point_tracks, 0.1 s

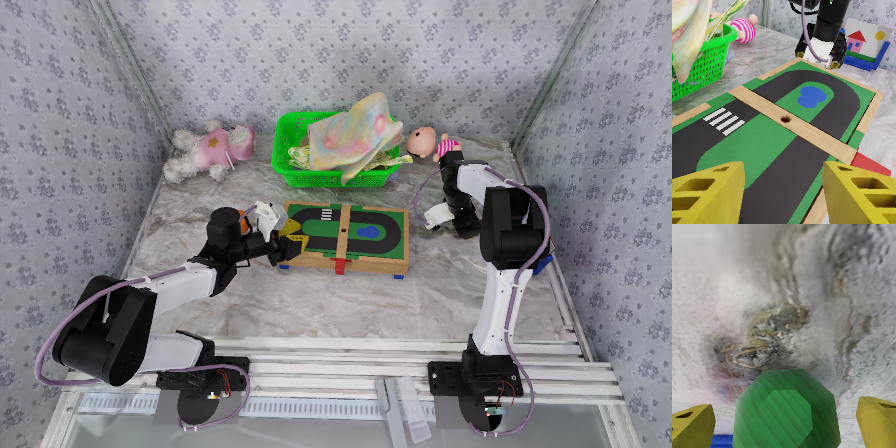R 361 -5 1019, 39 44 81, -21 -81 54, 69. L -83 22 857, 87 -22 45, 48 62 -62, 40. Camera 869, -1 -56 -83
0: (459.1, 201.5, 0.922)
1: (470.2, 235.5, 0.995)
2: (457.4, 209.9, 1.043)
10: (251.9, 245.8, 0.803)
11: (306.3, 241.4, 0.838)
12: (295.8, 225.2, 0.875)

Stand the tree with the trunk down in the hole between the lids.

0: (458.8, 201.7, 0.921)
1: (466.9, 229.4, 1.006)
2: (460.2, 216.0, 1.031)
10: (251.9, 245.8, 0.803)
11: (306.3, 241.3, 0.838)
12: (295.8, 225.2, 0.875)
